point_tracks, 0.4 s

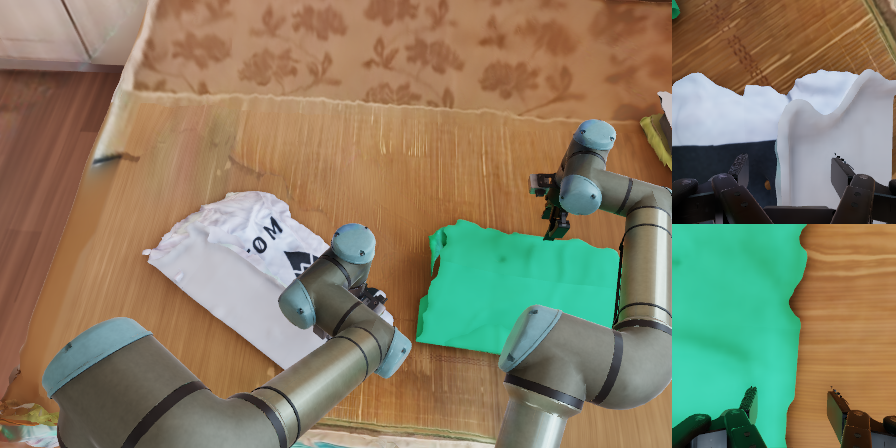R 517 7 1388, -1 59 81, 11 -80 59, 60. L 2 213 1222, -9 59 80, -64 58 -50, 70. Camera 1257, 0 -50 -86
0: (564.6, 195.7, 1.291)
1: (549.8, 240.1, 1.364)
2: (546.3, 213.8, 1.411)
10: (342.5, 296.2, 1.125)
11: (323.2, 337.7, 1.199)
12: (350.0, 309.6, 1.244)

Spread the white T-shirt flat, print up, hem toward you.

0: (563.7, 196.2, 1.294)
1: (549.0, 240.6, 1.367)
2: (545.4, 214.5, 1.414)
10: (342.6, 295.9, 1.126)
11: (323.3, 337.5, 1.199)
12: (349.9, 309.6, 1.244)
